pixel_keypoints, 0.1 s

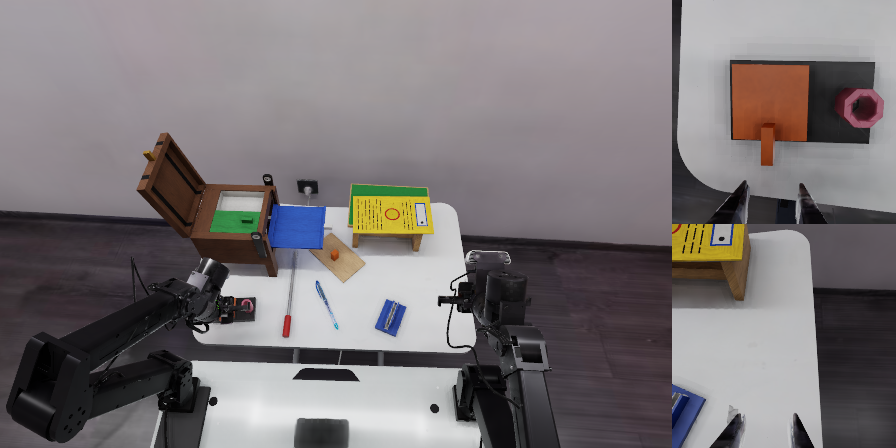R 285 131 849, 5 -22 97, 100 2 -4, 22. L -279 215 977, -1 31 95, 100 -5 3, 25. Camera 1007, -2 -57 -82

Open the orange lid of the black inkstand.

R655630500624593500647594500 L366627500390638498374640499
